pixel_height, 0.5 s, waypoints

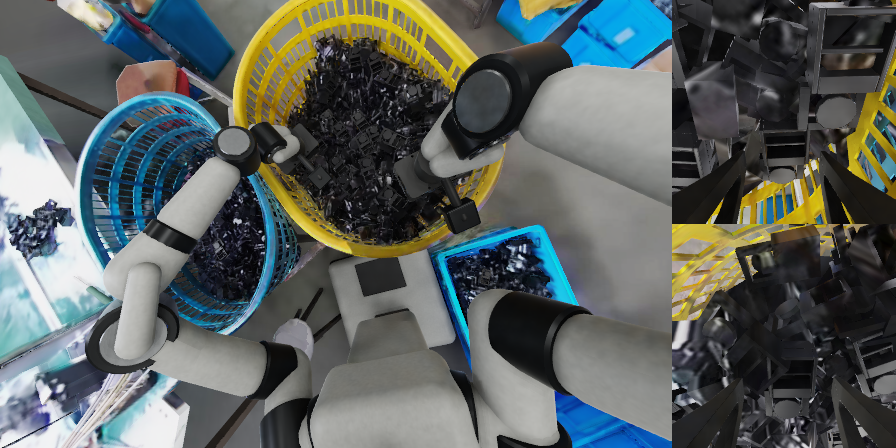R 78 458 110, 1 100 2, -90 1 -43, 56. L -205 554 201, -12 99 7, -74 -4 -68, 47. Camera 1256, -20 98 5, 98 20 0

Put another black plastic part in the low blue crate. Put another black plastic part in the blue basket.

R422182784499500501501 L304162690499500500499
